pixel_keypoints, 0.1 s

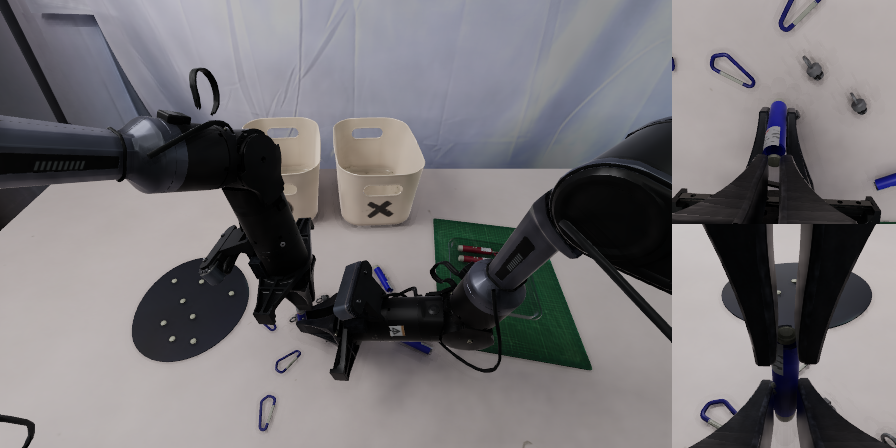R -42 145 491, -91 13 39, 22 -65 73, 12. L -46 104 455, 24 76 60, 22 -65 73, 7. Camera 493, 0 -74 -68

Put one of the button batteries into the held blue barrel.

R549641500470651509474635491 L437515504469602496466619507
